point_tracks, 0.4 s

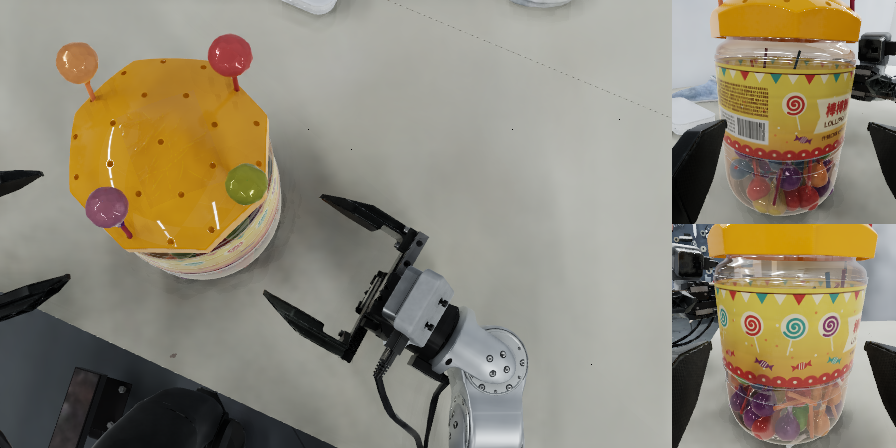R -24 21 709, -85 -52 -10, 50 -85 16, 82. L -234 4 715, 93 -33 -13, 30 93 -19, 82. Camera 829, 0 -18 -98
0: (433.0, 328.2, 0.721)
1: (272.3, 306.8, 0.700)
2: (337.8, 196.3, 0.717)
10: (-89.2, 277.9, 0.731)
11: (58.0, 289.9, 0.706)
12: (27.0, 170.1, 0.725)

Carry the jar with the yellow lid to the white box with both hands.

done
